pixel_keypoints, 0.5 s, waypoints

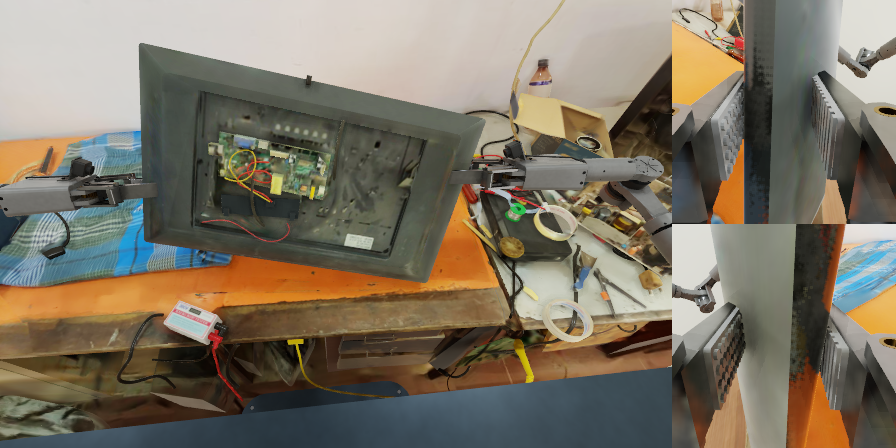R 209 -90 574, -100 2 7, 6 -38 92, 33. L -317 -64 555, 98 -9 17, 19 36 -91, 30. Base. Head -6 53. Camera 634, 1 -60 -80

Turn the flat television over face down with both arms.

R681433513614438540610436517 L246464513321460543326457517 B500500500 E500500
